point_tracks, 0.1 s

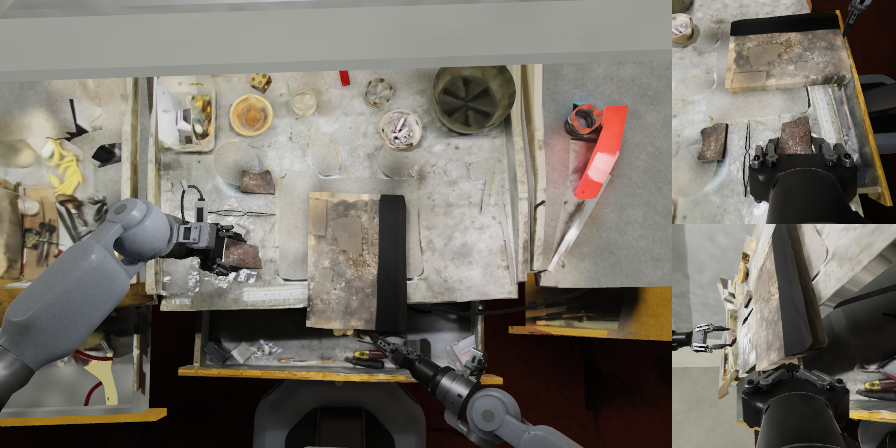R 74 237 1177, -72 -38 58, 51 28 82, 0. L -195 64 1151, 42 19 89, -7 98 -18, 56. Camera 1215, 0 -18 -98
0: (416.5, 365.6, 1.107)
1: (368.8, 335.1, 1.169)
2: (373.1, 336.2, 1.185)
10: (205.6, 245.5, 1.044)
11: (240.1, 273.0, 1.144)
12: (243.8, 236.8, 1.157)

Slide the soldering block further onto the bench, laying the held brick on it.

0: (417.0, 361.0, 1.106)
1: (369.3, 330.6, 1.167)
2: (373.6, 331.8, 1.183)
10: (205.6, 245.6, 1.044)
11: (241.1, 263.2, 1.148)
12: (242.8, 246.6, 1.154)
